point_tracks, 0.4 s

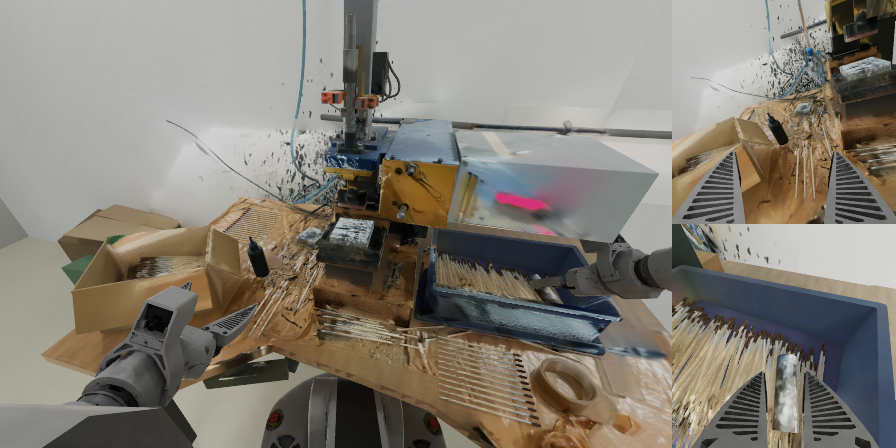R 545 156 704, -3 30 95, 100 -4 4, 50. L -217 141 509, 4 -18 98, 95 32 2, 119. Base. Camera 588, -1 -85 -53
0: (588.0, 278.9, 0.590)
1: (532.8, 284.5, 0.703)
2: (558.8, 283.3, 0.705)
10: (182.6, 336.9, 0.391)
11: (255.8, 310.6, 0.511)
12: (185.2, 287.3, 0.507)
base: (0.000, 0.000, 0.000)

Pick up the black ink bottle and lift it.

0: (605.9, 268.7, 0.552)
1: (544.7, 274.9, 0.667)
2: (572.5, 273.5, 0.668)
10: (189.9, 316.2, 0.419)
11: (260.9, 304.8, 0.532)
12: (198.3, 277.7, 0.543)
base: (0.000, 0.000, 0.002)
